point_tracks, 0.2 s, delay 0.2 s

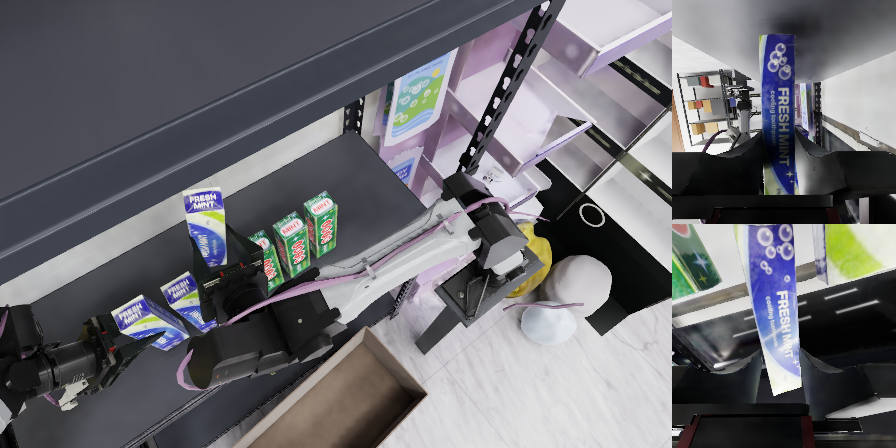R -177 23 577, -59 -59 55, -80 34 -49, 48. L -306 173 670, 58 -10 81, -57 -76 31, 34. Camera 795, 0 -47 -88
0: (251.8, 298.7, 0.511)
1: (234.2, 231.9, 0.594)
2: (188.9, 249.2, 0.561)
10: (71.0, 354.3, 0.574)
11: (144.6, 314.5, 0.679)
12: (158.4, 341.7, 0.662)

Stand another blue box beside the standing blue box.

0: (255.8, 257.1, 0.471)
1: (226.2, 191.8, 0.542)
2: (207.1, 195.9, 0.528)
10: (73.9, 357.0, 0.577)
11: (152.2, 326.3, 0.675)
12: (157.1, 336.5, 0.668)
